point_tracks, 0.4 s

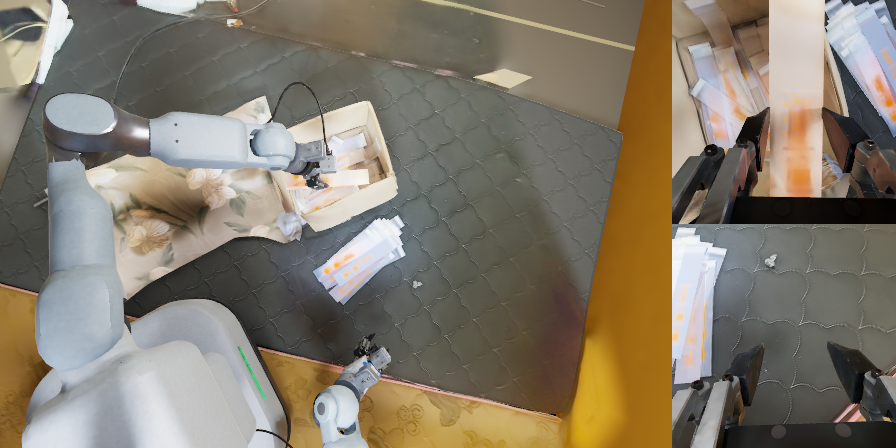R 132 353 1126, 44 -23 87, 64 76 -13, 58. L -27 -132 1106, 38 12 92, 7 98 -16, 44. Camera 1321, 0 -16 -99
0: (365.2, 365.0, 1.022)
1: (371.7, 332.3, 1.131)
2: (388.9, 353.2, 1.121)
10: (308.7, 168.1, 0.995)
11: (327.6, 189.4, 1.100)
12: (326.2, 168.2, 1.111)

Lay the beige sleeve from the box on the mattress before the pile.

0: (365.2, 365.0, 1.022)
1: (371.8, 332.3, 1.131)
2: (388.9, 353.2, 1.121)
10: (302.6, 191.5, 0.986)
11: (321.1, 212.3, 1.090)
12: (322.0, 191.5, 1.101)
